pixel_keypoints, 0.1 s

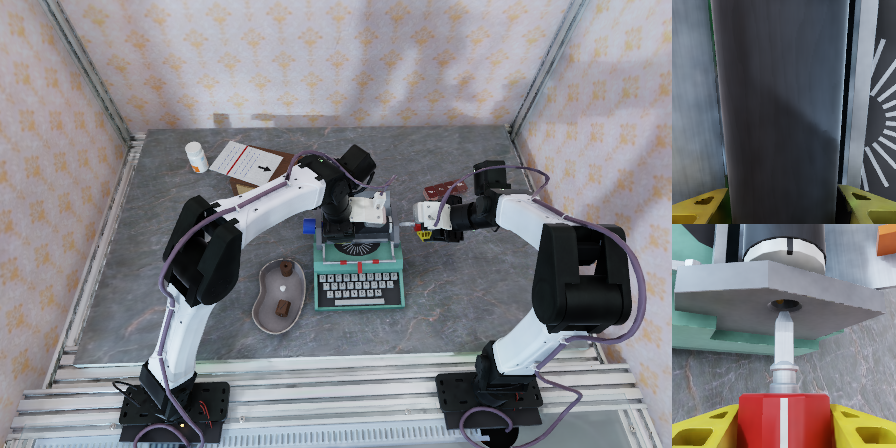R 196 -1 922, -66 12 74, -3 -99 13, 34. L 17 3 916, 15 34 93, 4 93 -35, 40. Camera 866, 1 -56 -83

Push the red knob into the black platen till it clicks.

R631489501585513502583487500 L499472500508517503507488497
